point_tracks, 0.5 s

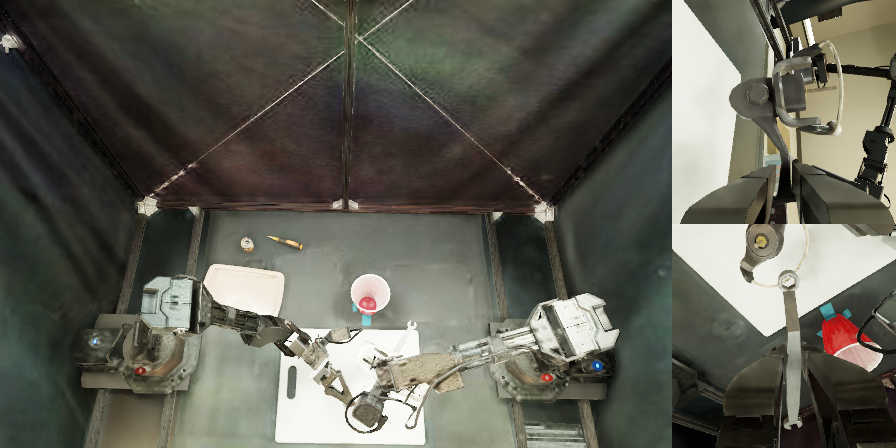R 112 302 991, 2 24 97, -84 -53 15, 10. L 34 404 1063, 72 68 -11, -1 -15 -99, 10. Camera 1239, 0 -44 -90
0: (394.5, 369.1, 0.875)
1: (394.9, 369.8, 0.989)
2: (382.7, 361.6, 0.993)
10: (313.0, 363.4, 1.077)
11: (350.9, 402.4, 1.048)
12: (350.7, 399.4, 1.078)

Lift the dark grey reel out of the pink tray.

0: (394.4, 369.2, 0.874)
1: (392.8, 368.4, 0.989)
2: (384.7, 363.1, 0.992)
10: (303.5, 351.7, 1.082)
11: (334.8, 392.2, 1.087)
12: (335.6, 387.3, 1.107)
